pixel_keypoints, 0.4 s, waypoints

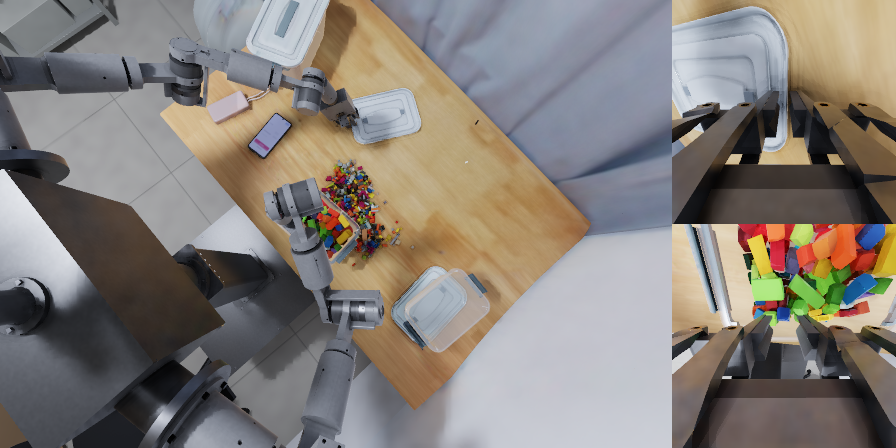R -125 8 952, -1 13 99, 74 67 -8, 28. L 52 -364 1135, 32 4 95, -92 27 30, 12. Camera 1100, 1 -13 -99

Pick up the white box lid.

R453495498452493498466512498 L504330502508353503519346501
